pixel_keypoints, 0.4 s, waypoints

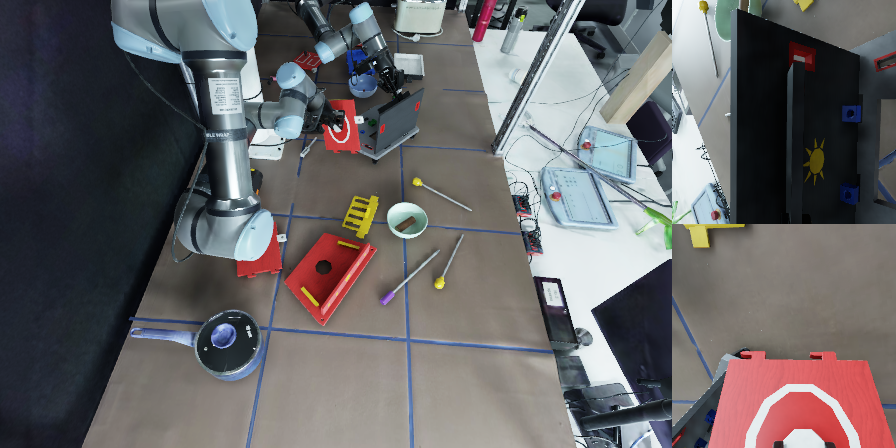R 2 -345 1259, 43 21 88, -88 -12 46, 30. L 229 -460 1304, 48 82 31, -50 -4 87, 8. Camera 1024, 1 -57 -82

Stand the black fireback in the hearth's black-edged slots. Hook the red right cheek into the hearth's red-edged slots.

R498319510514338519508335507 L548265500561312496564311504
